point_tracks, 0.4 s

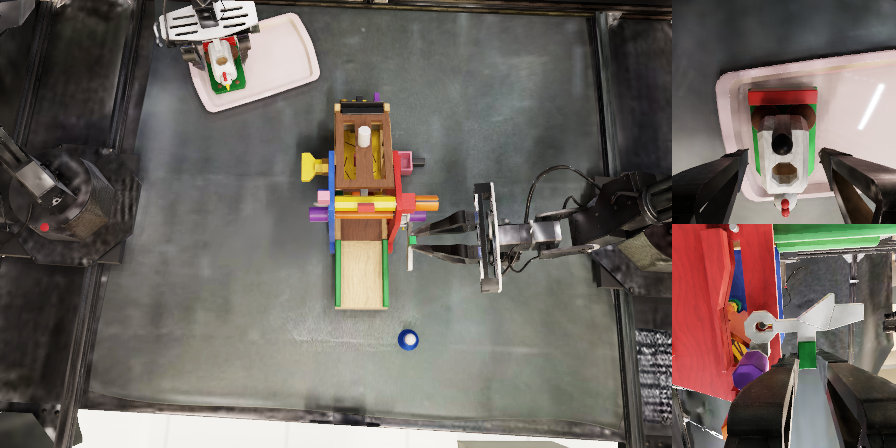R 119 24 751, -97 8 23, 1 96 -28, 10. L -199 -284 923, 0 25 97, 98 -21 5, 62. Camera 863, 0 -25 -97
0: (508.2, 235.1, 0.723)
1: (419.4, 231.1, 0.755)
2: (420.5, 251.5, 0.747)
10: (205.7, 18.0, 0.807)
11: (245.2, 56.8, 0.926)
12: (198.9, 65.8, 0.921)

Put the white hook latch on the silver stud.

0: (504.6, 234.8, 0.723)
1: (416.1, 234.4, 0.754)
2: (416.8, 248.1, 0.748)
10: (202.8, 14.3, 0.808)
11: (242.8, 52.4, 0.927)
12: (196.4, 62.8, 0.922)
